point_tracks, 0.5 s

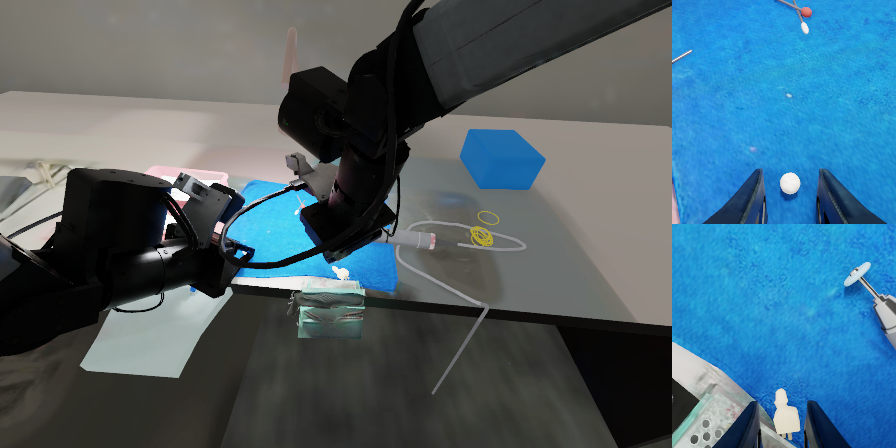R -1 38 402, -20 57 80, 79 -39 47, 23. L -147 39 433, 38 -6 92, 88 32 -34, 27. Camera 339, 2 -75 -67
0: (357.5, 196.1, 0.306)
1: (322.9, 257.7, 0.391)
2: (347.2, 244.5, 0.412)
10: (166.6, 265.2, 0.322)
11: (251.7, 255.2, 0.425)
12: (227.9, 244.2, 0.441)

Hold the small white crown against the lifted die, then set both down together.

0: (361.8, 208.2, 0.311)
1: (329.8, 268.6, 0.395)
2: (353.3, 254.9, 0.415)
10: (170.0, 263.8, 0.326)
11: (253.8, 254.6, 0.429)
12: (230.5, 243.8, 0.445)
